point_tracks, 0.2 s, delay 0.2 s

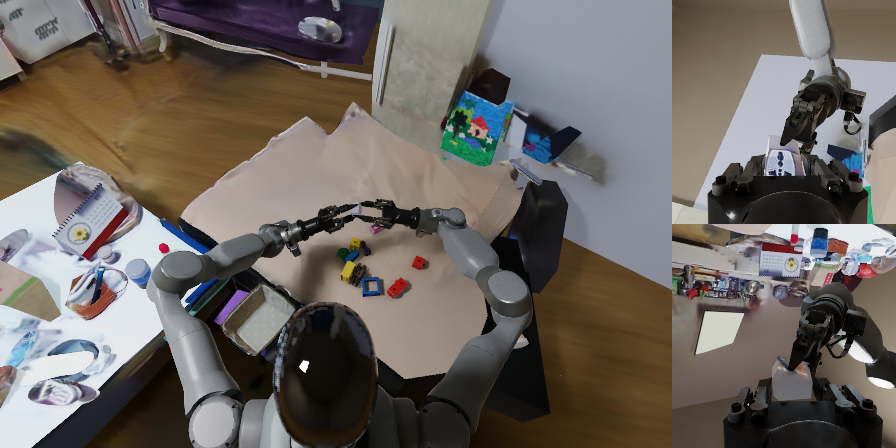R 69 -44 1188, -99 -15 -5, -11 87 -48, 43. L 64 -44 1190, 93 -35 -6, 27 59 76, 40. Camera 1265, 0 -57 -82
0: (395.4, 215.7, 1.194)
1: (358.7, 201.6, 1.203)
2: (357.1, 218.5, 1.173)
10: (320.7, 223.5, 1.197)
11: (358.4, 215.8, 1.213)
12: (354.0, 204.0, 1.167)

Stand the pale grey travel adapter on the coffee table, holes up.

0: (395.7, 215.7, 1.194)
1: (359.2, 199.7, 1.207)
2: (357.3, 220.3, 1.170)
10: (321.1, 223.4, 1.197)
11: (357.3, 211.9, 1.197)
12: (355.9, 208.0, 1.182)
